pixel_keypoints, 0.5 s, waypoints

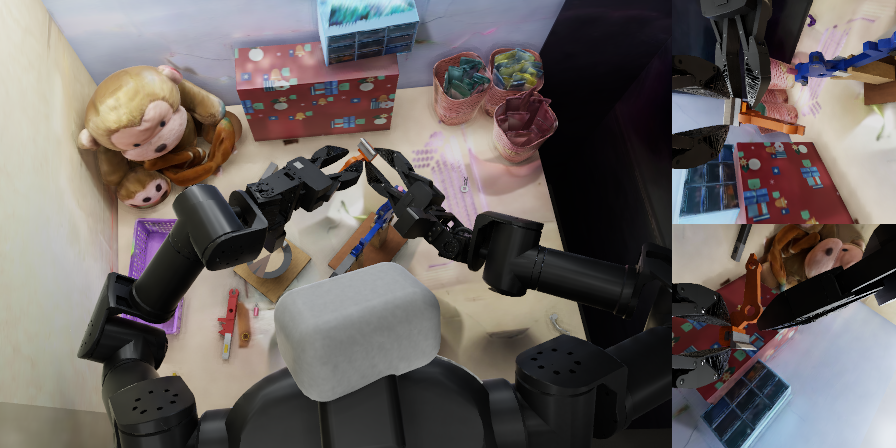R 76 -131 1105, -58 -69 44, 56 -73 -39, 25. L 30 -124 1066, 60 -40 69, -73 -63 28, 30. Camera 1266, -2 -35 -93

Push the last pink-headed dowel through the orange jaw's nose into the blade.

R576461500535407495541395504 L441564543454519555474527560
